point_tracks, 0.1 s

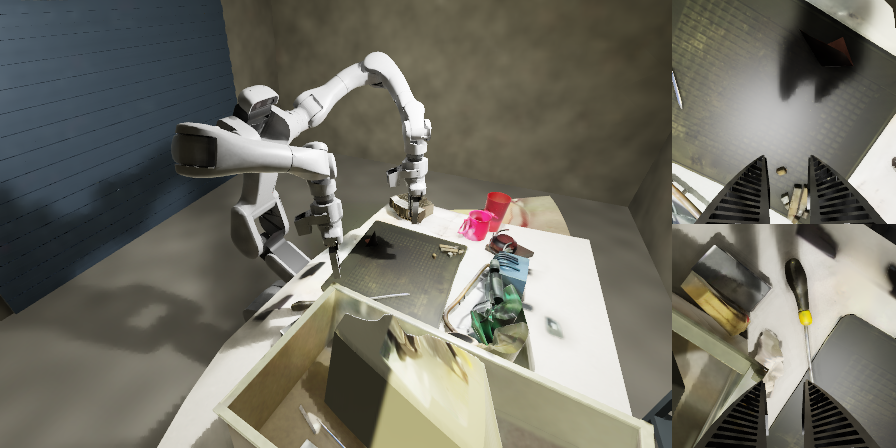R 3 143 1059, 15 87 46, -1 -47 88, 37. L 290 -25 1287, 10 82 56, -1 -56 83, 41. Base. Camera 900, 0 -83 -56
0: (330.9, 237.1, 1.004)
1: (337.0, 275.6, 1.034)
2: (336.8, 264.8, 1.085)
10: (413.6, 189.5, 1.220)
11: (411.1, 213.0, 1.312)
12: (414.3, 221.8, 1.262)
base: (0.000, 0.000, 0.000)

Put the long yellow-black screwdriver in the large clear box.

0: (320.4, 236.9, 1.031)
1: (327.8, 274.2, 1.062)
2: (326.4, 263.8, 1.113)
10: (413.6, 189.4, 1.220)
11: (411.1, 212.9, 1.313)
12: (414.3, 221.9, 1.261)
